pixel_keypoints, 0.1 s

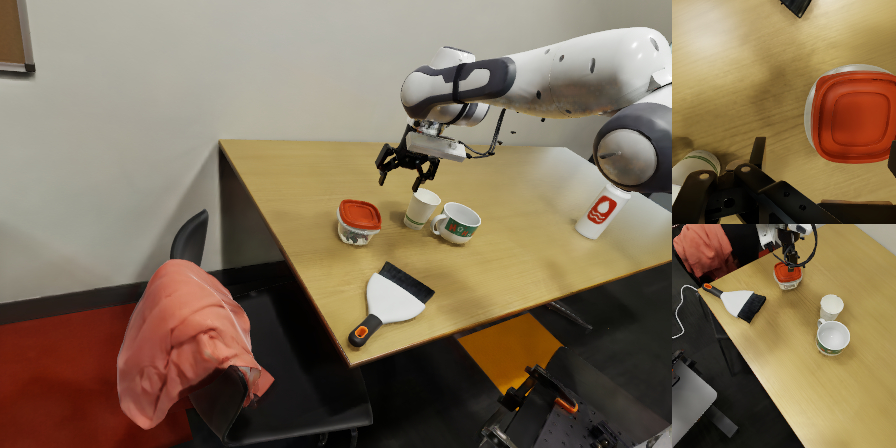R 155 -91 1049, -28 78 55, -95 -16 -25, 88. Camera 666, 28 -78 -56

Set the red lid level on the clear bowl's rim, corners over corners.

done
